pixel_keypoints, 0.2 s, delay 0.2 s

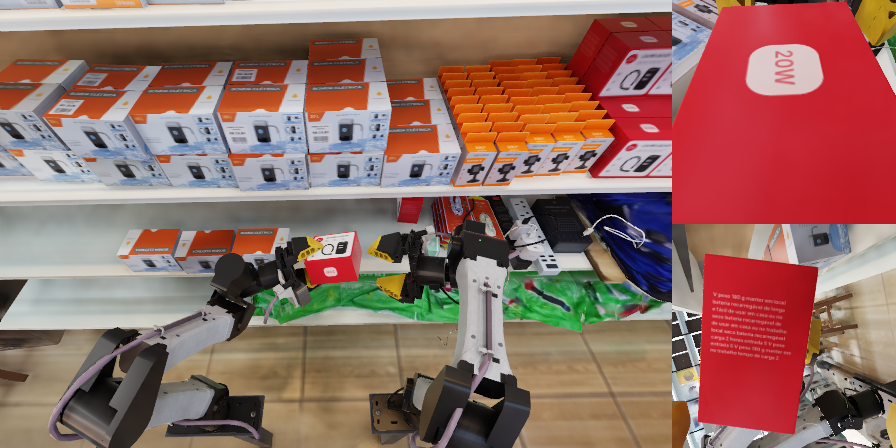R 87 87 649, -90 -2 44, 26 78 57, 86. L -32 75 686, 95 -31 8, 23 84 49, 52. Camera 748, -1 -62 -78

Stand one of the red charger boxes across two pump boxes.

R592570514529536490533590485 L425582485483577472478548476
